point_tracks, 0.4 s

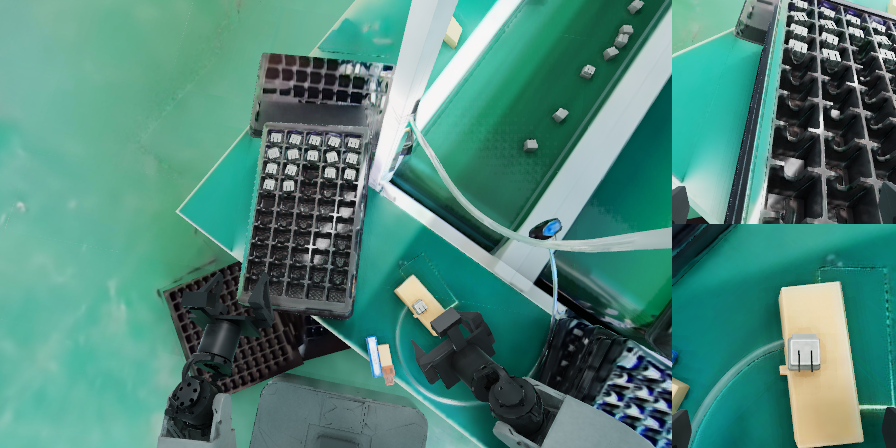R 182 194 793, -35 -31 89, 82 -56 13, 89. L -166 97 764, 17 -79 58, 95 -2 -31, 89. Camera 918, -1 -21 -98
0: (477.7, 370.7, 0.687)
1: (412.0, 348.5, 0.786)
2: (459.3, 313.2, 0.800)
10: (218.8, 344.9, 0.694)
11: (269.5, 280.2, 0.747)
12: (214.4, 278.8, 0.781)

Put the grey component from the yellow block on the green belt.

0: (479.4, 370.1, 0.688)
1: (414.2, 348.0, 0.789)
2: (461.5, 312.9, 0.801)
10: (219.1, 345.4, 0.696)
11: (269.7, 280.9, 0.749)
12: (214.7, 279.5, 0.783)
